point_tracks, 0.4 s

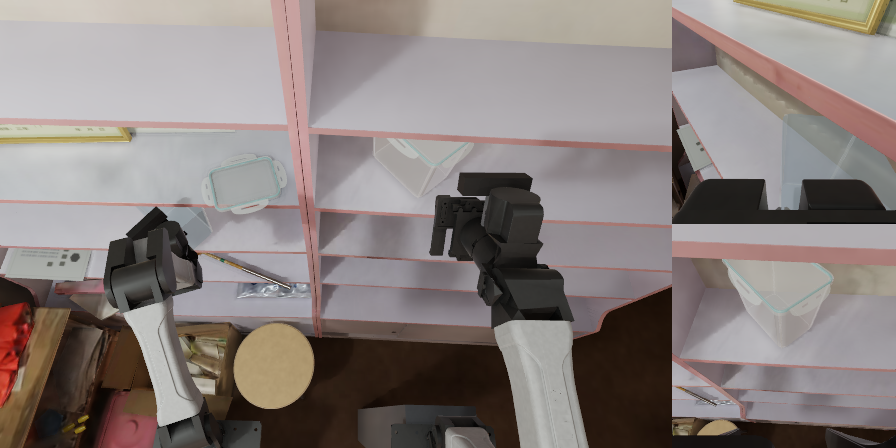R 212 17 691, -2 -42 91, 100 0 2, 74. L -473 17 1064, -70 -48 53, 66 -71 23, 2. Camera 1465, 2 -43 -90
0: (481.4, 270.0, 0.582)
1: (430.6, 233.8, 0.691)
2: (484.2, 233.9, 0.692)
10: (182.5, 253.4, 1.001)
11: (163.3, 227.3, 1.067)
12: (157.1, 233.1, 1.062)

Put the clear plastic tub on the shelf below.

0: (481.4, 269.9, 0.582)
1: (430.6, 233.9, 0.691)
2: (484.1, 233.9, 0.692)
10: (182.2, 253.3, 1.018)
11: (163.8, 229.6, 1.088)
12: (158.2, 234.8, 1.083)
